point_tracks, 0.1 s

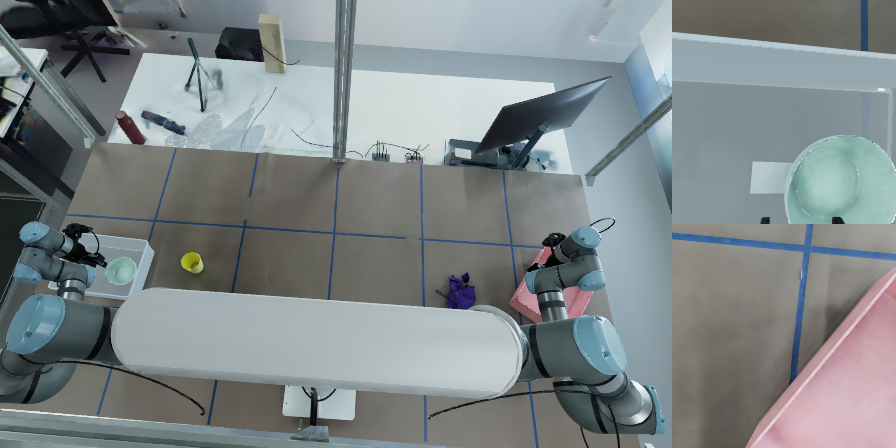R 777 206 1526, -6 54 84, 100 0 7, 88. L -941 160 1595, 18 44 88, 98 -1 -20, 46. Camera 1637, 2 -43 -90
0: (557.5, 263.9, 1.425)
1: (527.2, 278.4, 1.522)
2: (554.4, 278.0, 1.530)
10: (75.9, 253.0, 1.490)
11: (105.8, 264.4, 1.589)
12: (91.5, 264.3, 1.602)

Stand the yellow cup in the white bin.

10: (75.0, 252.2, 1.483)
11: (105.1, 263.8, 1.582)
12: (90.8, 263.7, 1.595)
